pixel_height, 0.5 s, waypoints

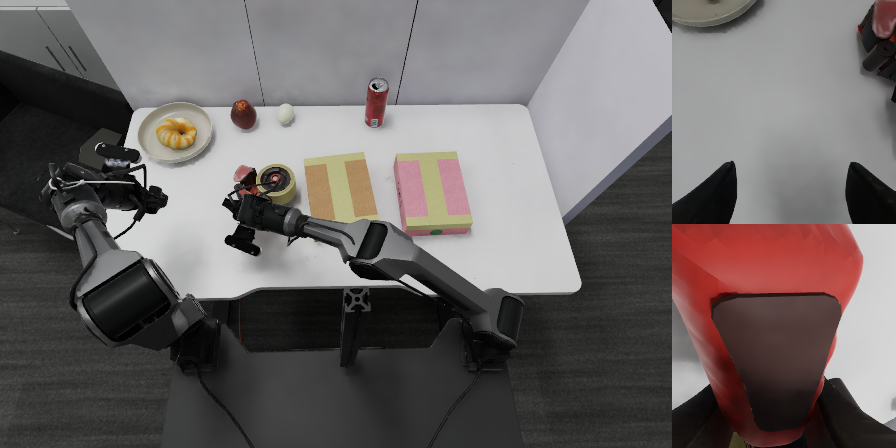R -205 897 483, -22 87 44, -89 -36 27, 31. L -386 728 435, 10 88 46, 98 0 -22, 59. Camera 934, 1 89 46, 100 -1 0

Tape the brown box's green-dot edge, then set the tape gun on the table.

R254221012500500500469 L148197207500500500501
